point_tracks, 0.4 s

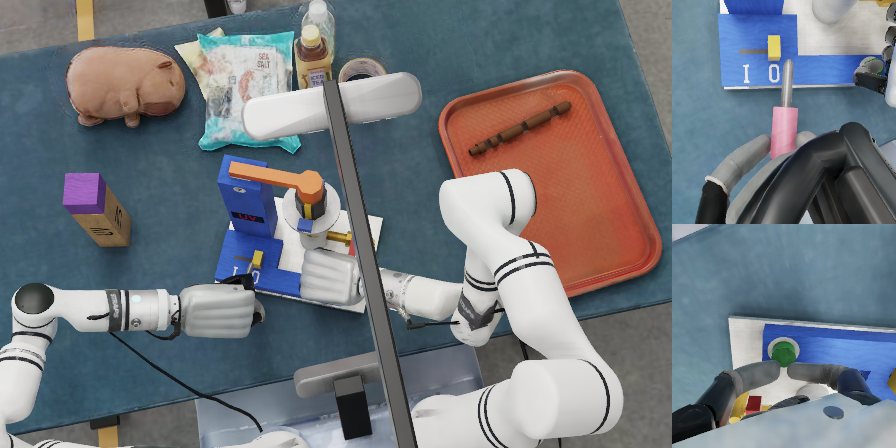R -9 104 1397, 1 19 98, -99 -11 3, 5, tips 4 100 114, -12 108 146, -14 79 83, -30 81 74, -49 81 77. L -151 115 1301, 16 1 99, 97 19 -16, 17, tips 3 94 119, 26 112 142, 27 71 84, 38 79 72, 51 86 60. Camera 1417, 0 -32 -95
0: (329.7, 277.4, 1.279)
1: (338.4, 287.0, 1.397)
2: (323.3, 285.3, 1.398)
3: (0.004, 0.100, 0.114)
4: (-0.012, 0.108, 0.146)
5: (-0.014, 0.079, 0.083)
6: (-0.030, 0.081, 0.074)
7: (-0.049, 0.081, 0.077)
10: (215.6, 304.7, 1.182)
11: (250.1, 300.5, 1.298)
12: (227.7, 295.8, 1.304)
13: (0.003, 0.094, 0.119)
14: (0.026, 0.112, 0.142)
15: (0.027, 0.071, 0.084)
16: (0.038, 0.079, 0.072)
17: (0.051, 0.086, 0.060)

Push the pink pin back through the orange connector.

0: (329.7, 277.3, 1.279)
1: (338.1, 287.0, 1.397)
2: (323.5, 285.3, 1.398)
3: (0.004, 0.100, 0.115)
10: (197.5, 259.9, 1.118)
11: (234.9, 253.6, 1.233)
12: (222.2, 251.5, 1.237)
